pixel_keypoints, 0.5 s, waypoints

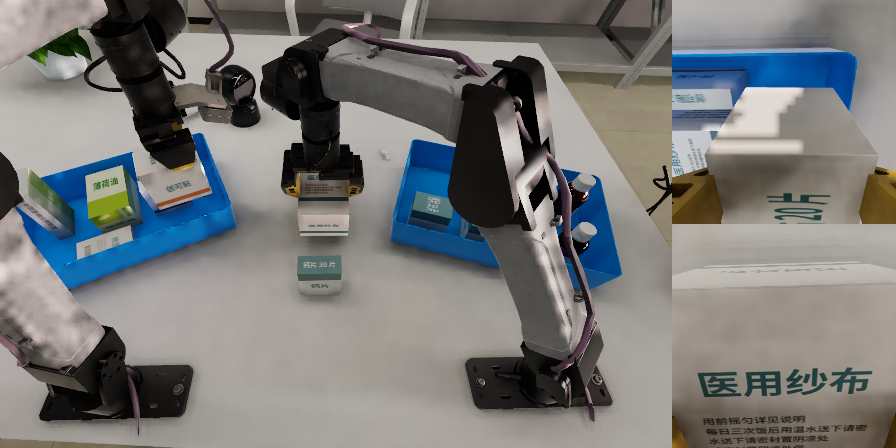R -23 -60 595, 0 58 82, 100 -1 1, 84. L -256 -120 528, -1 58 82, 45 73 -51, 64. Camera 540, 1 -58 -82

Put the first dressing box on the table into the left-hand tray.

R482375492467453493502453493 L306286484345402508340377469
